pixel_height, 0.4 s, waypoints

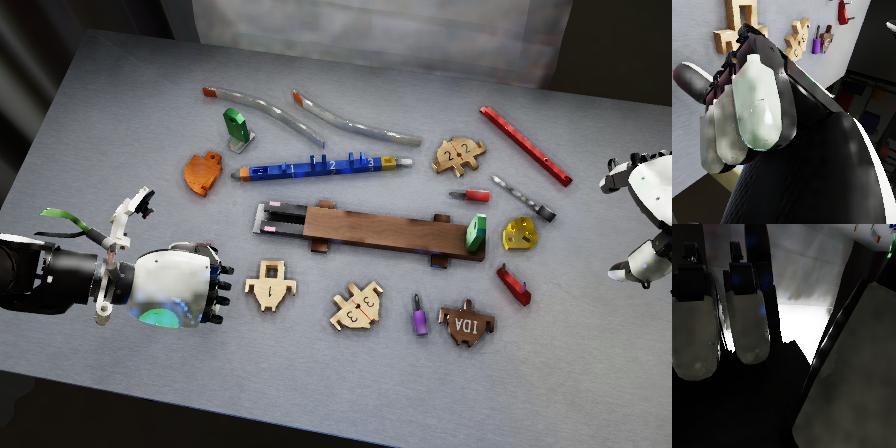R 353 612 268, -49 85 17, -4 17 -98, 89, tips 35 133 69, 38 18 82, 24 77 -1, 40 74 -13, 55 71 -26. L -199 719 223, 2 99 14, 99 0 -17, 23, tips 21 -96 82, 22 -50 87, 15 -74 13, 32 -73 3, 49 -72 -7. Camera 750, 0 92 40, 100 0 0

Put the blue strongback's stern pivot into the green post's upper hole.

R597220123502475492493t500498500i500501500 L190278057501500500546t498487502i499511504
